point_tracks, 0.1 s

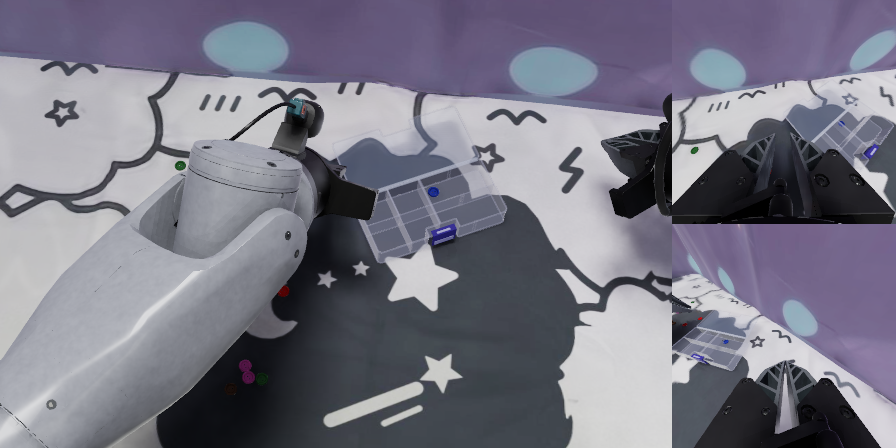R 251 -72 924, -45 -26 86, 82 -50 28, 0. L -19 -44 936, 19 -18 97, 96 25 -14, 18. Camera 842, 0 -49 -87
0: (711.5, 173.9, 0.821)
1: (602.8, 150.5, 0.921)
2: (619.1, 140.2, 0.926)
10: (284.6, 196.0, 0.820)
11: (335.1, 181.2, 0.934)
12: (296.1, 171.1, 0.939)

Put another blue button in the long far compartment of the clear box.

0: (711.9, 173.9, 0.821)
1: (603.1, 150.5, 0.921)
2: (619.3, 140.2, 0.926)
10: (215.6, 204.8, 0.827)
11: (263.7, 189.1, 0.944)
12: (223.0, 183.4, 0.947)
